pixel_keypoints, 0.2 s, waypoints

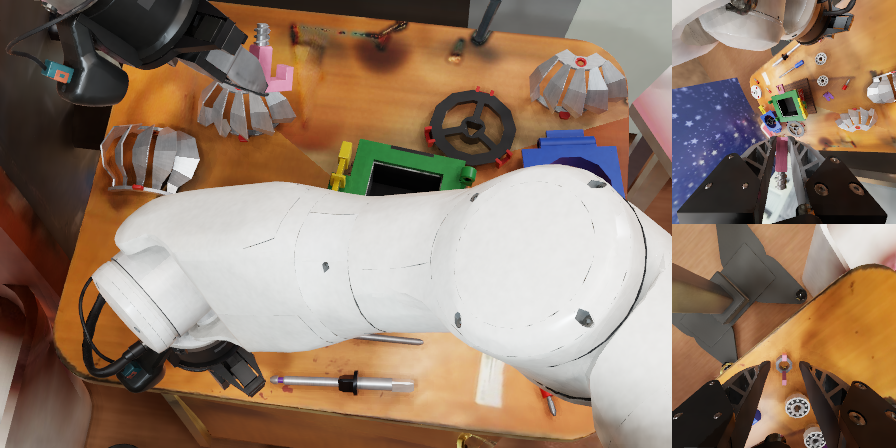R -113 123 919, -1 37 93, -68 -68 27, 38. L -65 -112 724, 57 36 74, -68 -30 67, 12. Camera 924, 0 -39 -92

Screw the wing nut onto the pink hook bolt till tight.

R371639509407725508366657509 L303158500408279494424287506
